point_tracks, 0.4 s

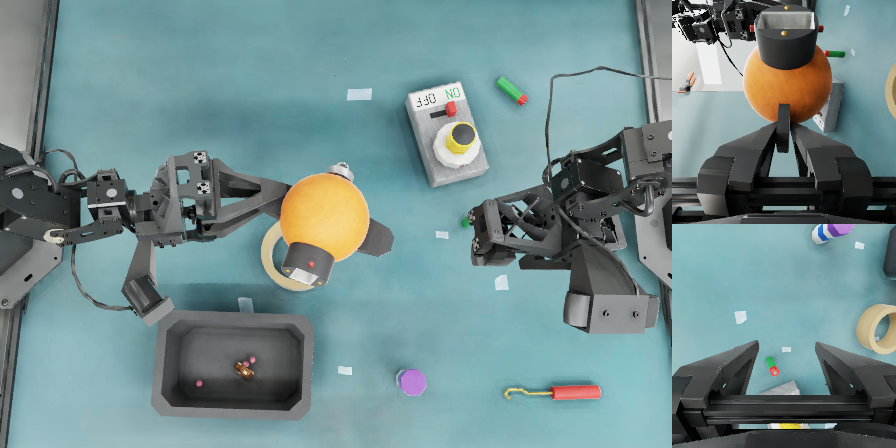R 187 40 648, -26 44 86, -96 -6 -27, 56. L -69 -30 617, 97 -10 21, -18 30 94, 10. Camera 781, 2 -20 -98
0: (571.6, 210.1, 0.546)
1: (535.4, 262.0, 0.658)
2: (474.8, 259.3, 0.638)
10: (151.5, 205.5, 0.592)
11: (269.1, 199.8, 0.631)
12: (271.1, 190.0, 0.604)

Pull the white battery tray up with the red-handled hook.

0: (593.3, 252.5, 0.551)
1: (553.3, 281.6, 0.671)
2: (499.9, 301.4, 0.644)
10: (137.2, 212.1, 0.585)
11: (256.8, 209.9, 0.624)
12: (258.0, 198.3, 0.608)
